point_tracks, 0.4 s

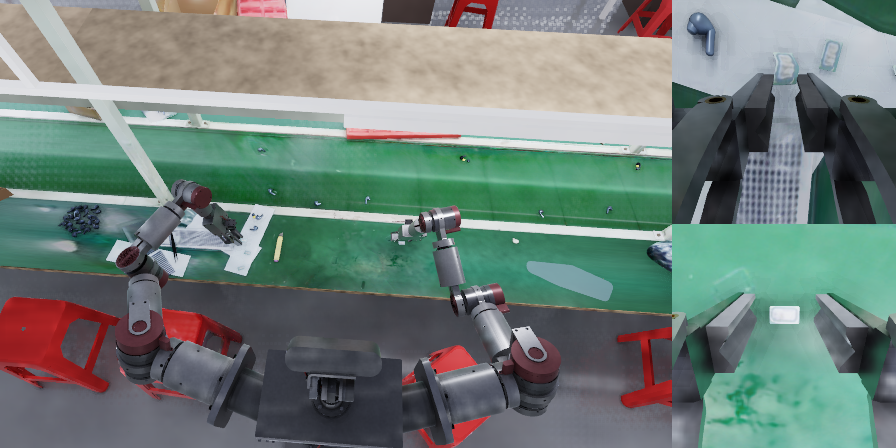R 257 57 1512, -2 17 98, 100 -1 2, 40. L -369 59 1496, 29 47 84, 0 87 -49, 15. Camera 1375, 1 -49 -87
0: (409.6, 234.2, 1.394)
1: (395.3, 239.0, 1.511)
2: (411.1, 238.8, 1.513)
10: (221.6, 224.8, 1.396)
11: (237.9, 243.6, 1.488)
12: (239.0, 235.4, 1.505)

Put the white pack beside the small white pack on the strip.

0: (409.6, 234.2, 1.394)
1: (395.2, 239.0, 1.511)
2: (411.3, 238.8, 1.513)
10: (222.6, 227.6, 1.413)
11: (238.7, 245.4, 1.506)
12: (239.5, 238.6, 1.520)
